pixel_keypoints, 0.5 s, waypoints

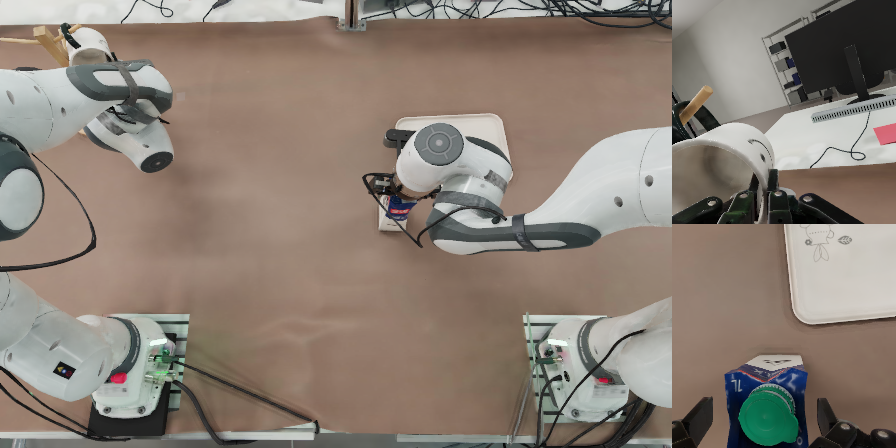R 147 -65 960, -3 16 99, 100 6 2, 85. L -540 -397 999, -49 -78 39, 84 -30 46, 6. Camera 1052, -1 -32 -95

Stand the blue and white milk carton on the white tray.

R576440500550457500577460500 L291300490280251488272252491
